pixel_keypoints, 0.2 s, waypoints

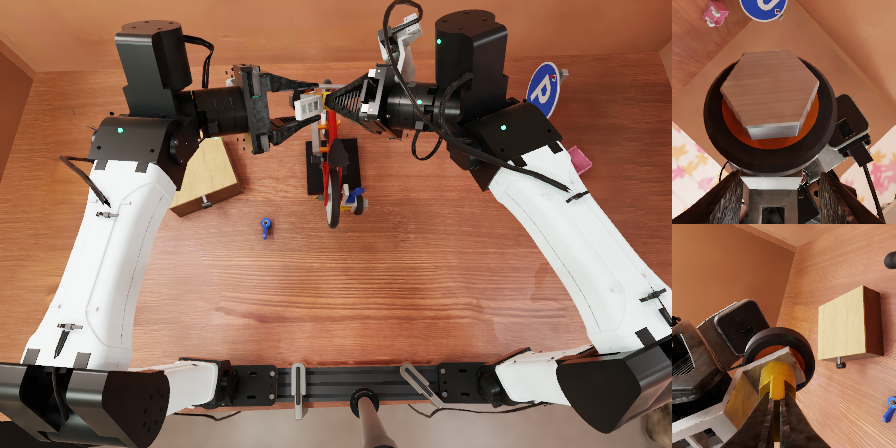R -3 -167 515, -88 -20 43, 43 5 90, 5. L -34 -161 498, 93 -21 30, -5 -89 -46, 39. Camera 786, -2 -32 -95

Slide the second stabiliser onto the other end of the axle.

R584326500495314505501321496 L382338513472283513476356515
